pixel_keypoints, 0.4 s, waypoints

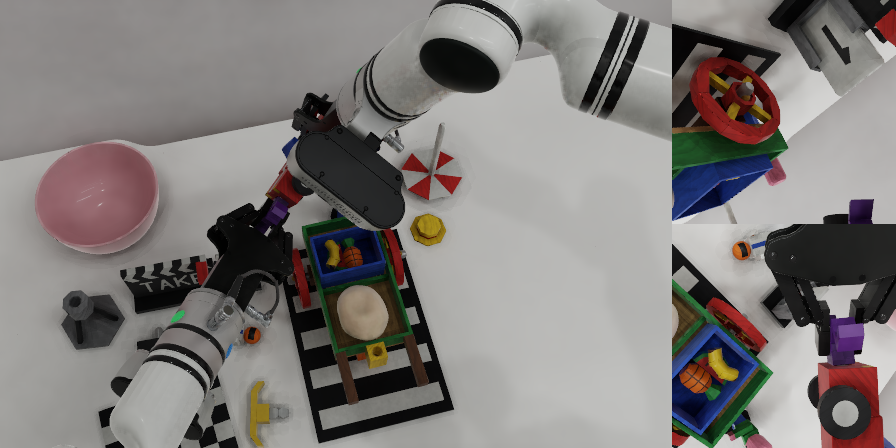R -16 -84 724, -31 11 94, -79 -58 -19, 30. L -67 -8 717, 30 -63 72, -79 -59 -19, 14. Camera 804, 0 -46 -89

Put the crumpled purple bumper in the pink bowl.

R527329504495383499480366507 L380628495422495496437512493
